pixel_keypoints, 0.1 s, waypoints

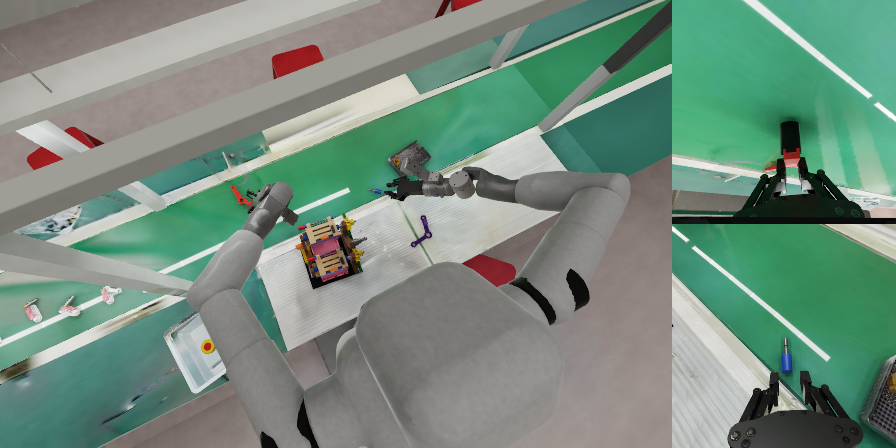R 188 -125 1052, -75 -4 66, 30 -91 29, 24. L -298 -71 1051, -48 1 88, -38 90 -22, 14. Camera 1014, 0 -29 -96

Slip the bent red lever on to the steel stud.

R588457523553463509557444512 L426467499416474501418467499
